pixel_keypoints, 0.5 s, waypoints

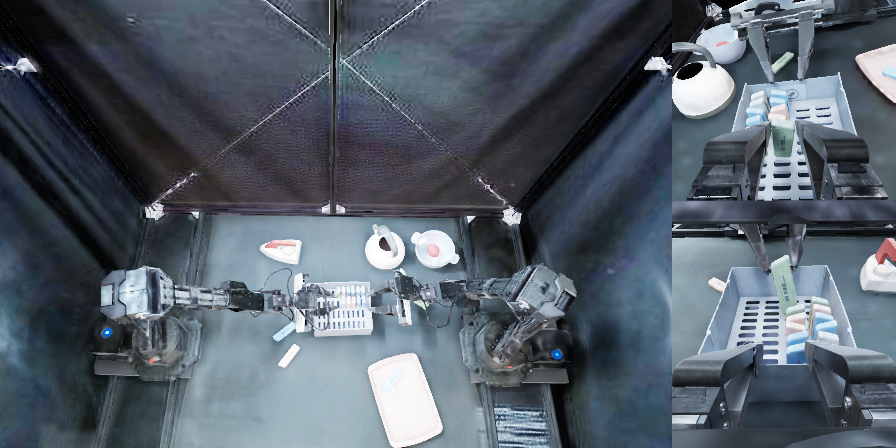R 97 218 1186, -93 19 31, -3 -89 45, 33. L -7 215 1161, 89 9 46, 5 96 -28, 19. Camera 1252, 1 -44 -90

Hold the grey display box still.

R576606504536631505534600508 L460614510500620513499609509
